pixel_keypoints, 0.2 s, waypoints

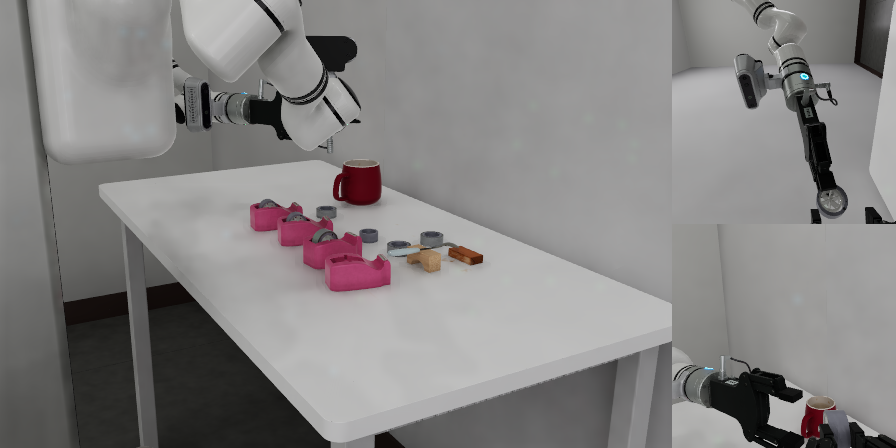R -5 -177 1233, 2 -12 99, 100 2 -2, 18. L -47 -185 1287, 75 17 -64, 0 97 25, 46. Camera 440, 0 -96 -29

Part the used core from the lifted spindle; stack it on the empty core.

R495337500490339500503340500 L438331484488365483488312484
